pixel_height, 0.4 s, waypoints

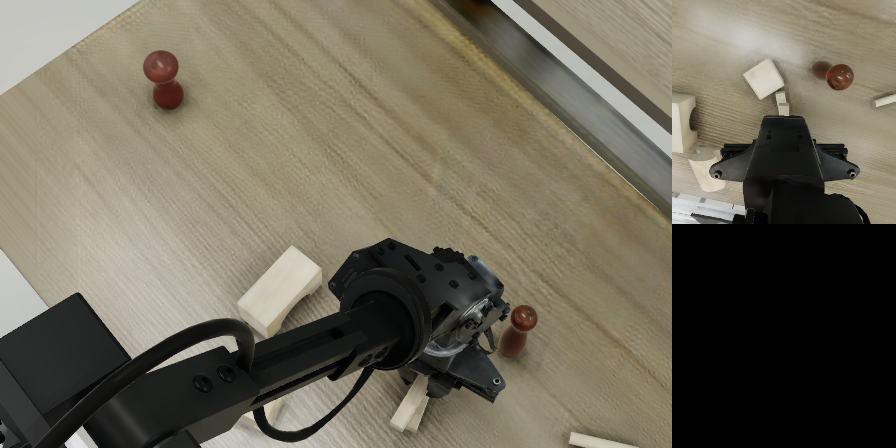R 63 712 212, 0 100 -1, 85 0 -52, 9. Camera 750, 0 91 42, 100 0 0

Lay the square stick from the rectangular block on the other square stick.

R429374037499501501491
